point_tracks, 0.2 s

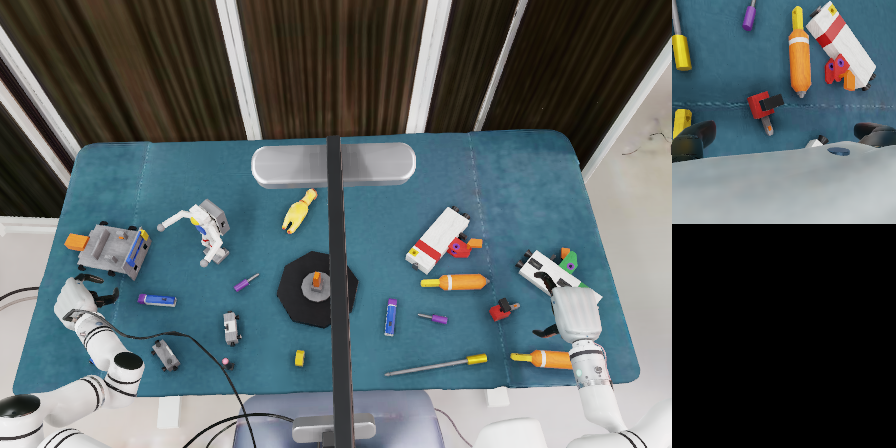R 423 168 1141, -45 1 90, 2 -100 2, 106, tips -15 67 144, -23 161 147, -24 69 86, -40 74 74, -55 78 62. L -507 138 1211, 30 -21 93, -86 -47 17, 33, tips -12 93 123, 3 124 150, 10 72 83, 28 75 80, 45 79 71. Camera 1238, -1 -49 -87
0: (587.1, 311.9, 1.033)
1: (537.6, 334.4, 1.139)
2: (538.2, 274.1, 1.142)
3: (-0.015, 0.067, 0.144)
4: (-0.023, 0.161, 0.147)
5: (-0.024, 0.069, 0.086)
6: (-0.040, 0.074, 0.074)
7: (-0.055, 0.078, 0.062)
10: (67.3, 304.9, 1.099)
11: (98.7, 280.3, 1.216)
12: (117.7, 292.2, 1.207)
13: (-0.012, 0.093, 0.123)
14: (0.003, 0.124, 0.150)
15: (0.010, 0.072, 0.083)
16: (0.028, 0.075, 0.080)
17: (0.045, 0.079, 0.071)

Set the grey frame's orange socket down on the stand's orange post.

0: (587.1, 311.9, 1.033)
1: (537.6, 334.2, 1.139)
2: (538.2, 274.2, 1.142)
10: (72.2, 300.9, 1.115)
11: (101.8, 276.2, 1.231)
12: (120.4, 285.2, 1.222)
